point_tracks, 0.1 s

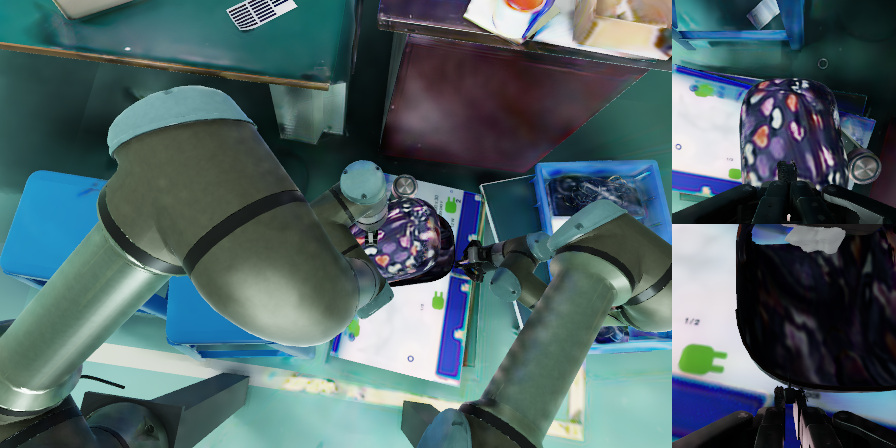R 390 127 1350, -41 22 89, 1 -97 24, 10. L 88 5 1019, 14 24 96, 1 -97 24, 1. Camera 1530, 1 -24 -97
0: (487.8, 258.7, 1.243)
1: (460.5, 269.1, 1.346)
2: (459.9, 259.7, 1.353)
10: (369.8, 212.8, 0.904)
11: (373.0, 221.8, 1.022)
12: (373.1, 230.4, 1.017)

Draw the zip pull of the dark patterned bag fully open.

0: (489.8, 259.6, 1.243)
1: (462.2, 268.4, 1.347)
2: (461.8, 262.1, 1.351)
10: (369.8, 212.8, 0.904)
11: (372.9, 221.9, 1.022)
12: (373.0, 230.2, 1.017)
